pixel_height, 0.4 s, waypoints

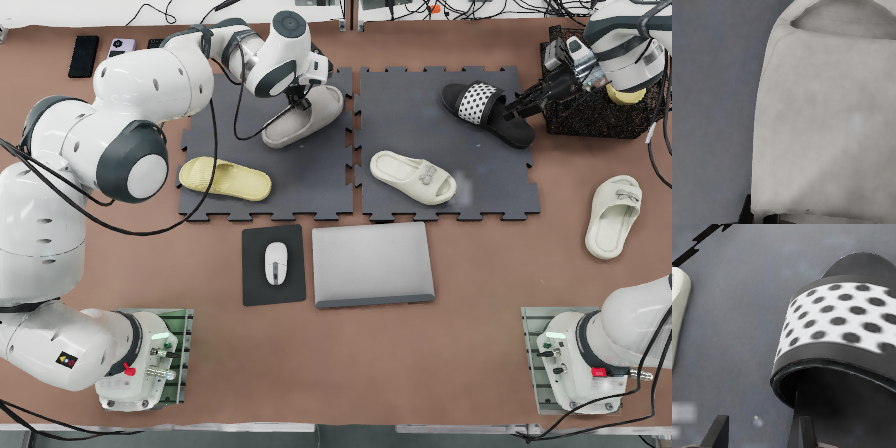R 438 921 623, -69 72 -7, 39 44 81, 45. L -145 975 701, -10 98 17, 64 19 -75, 8. Camera 1036, -2 95 32, 100 2 0

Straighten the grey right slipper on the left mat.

R509112115500500500501 L293104060499498500492
